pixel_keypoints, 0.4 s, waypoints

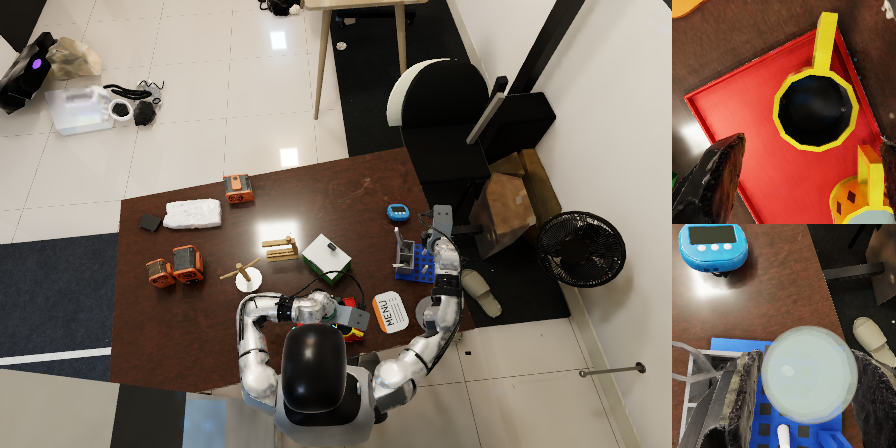R 297 33 1079, 9 -26 96, 99 11 -6, 45. L 10 290 1045, 31 52 80, -36 84 -41, 77. Camera 1135, -1 -46 -89

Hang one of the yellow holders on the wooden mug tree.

R601542522588521519605524519 L492630513499676509511625513
